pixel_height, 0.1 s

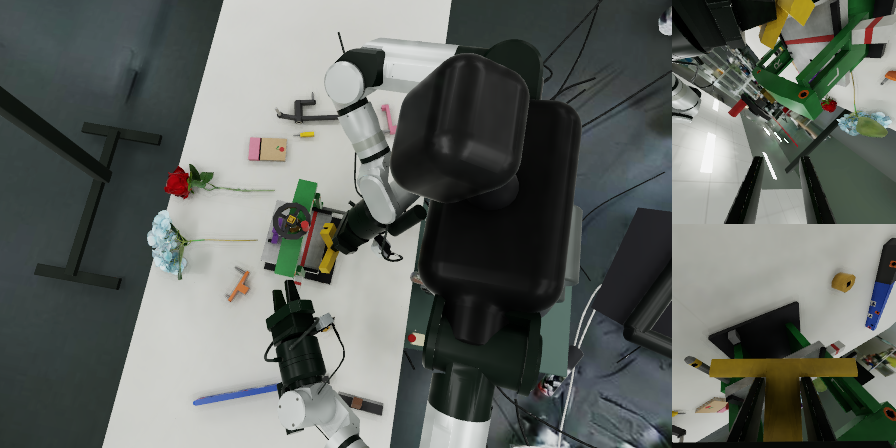R 9 1098 211, -49 85 -21, -35 -41 -84, 36. L -110 953 70, -27 26 93, -62 69 -38, 36. Camera 1250, 0 97 22, 100 0 0

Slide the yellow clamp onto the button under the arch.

R334243167525494507464 L283292297500500500499
